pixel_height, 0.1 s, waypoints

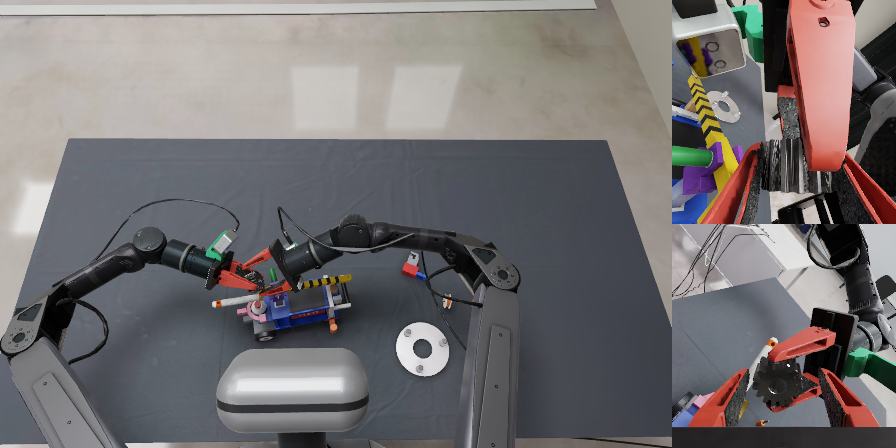R -150 901 319, -87 42 -27, -48 -60 64, 63. L -156 913 318, 95 7 -31, -15 -74 -66, 42. Camera 1208, 2 89 45, 100 -2 0

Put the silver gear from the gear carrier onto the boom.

R268273329500499499498 L254282296500500500458
